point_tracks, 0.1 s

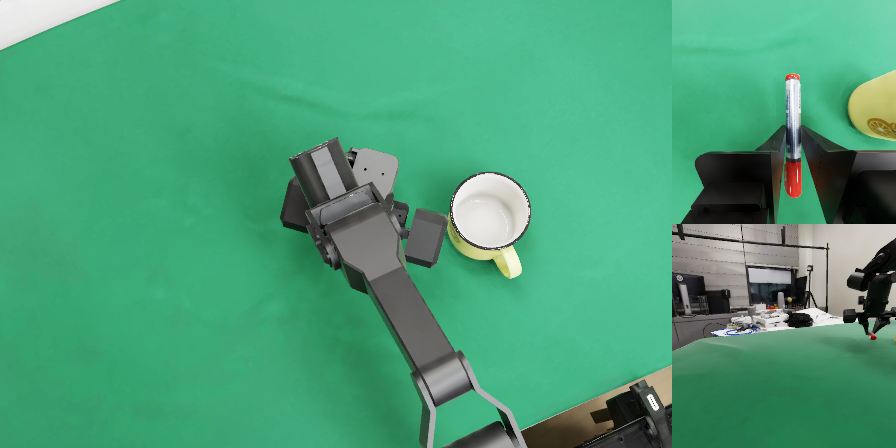R 42 -14 1354, 15 -16 98, 96 27 -10, 14. Camera 1365, 1 -23 -97
0: (358.1, 228.6, 1.237)
1: (357.5, 208.3, 1.356)
2: (384.3, 215.8, 1.352)

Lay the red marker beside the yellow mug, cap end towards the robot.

0: (364.3, 246.0, 1.234)
1: (365.3, 225.1, 1.352)
2: (381.8, 225.9, 1.350)
